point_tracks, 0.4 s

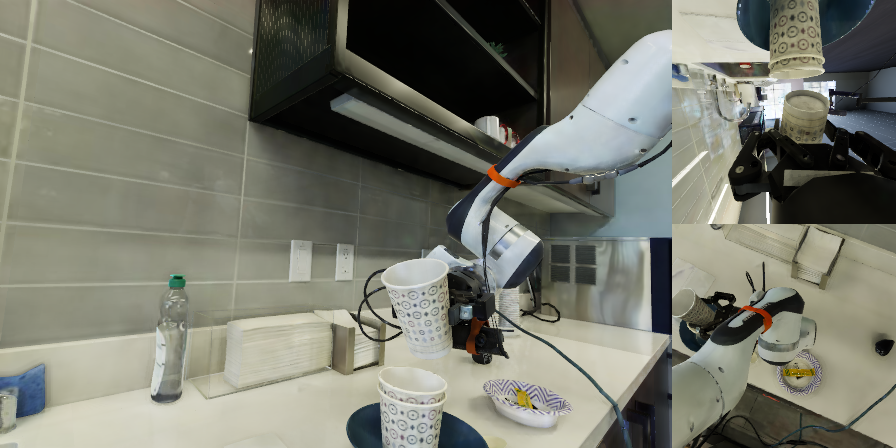R 116 122 444, -63 2 -78, 78 -7 -63, 73. Camera 295, 6 -99 8
0: (452.4, 296.4, 0.537)
1: (391.4, 310.3, 0.473)
2: (455.9, 317.3, 0.415)

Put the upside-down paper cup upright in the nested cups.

0: (440.5, 317.5, 0.507)
1: (374.3, 309.4, 0.446)
2: (440.9, 321.7, 0.387)
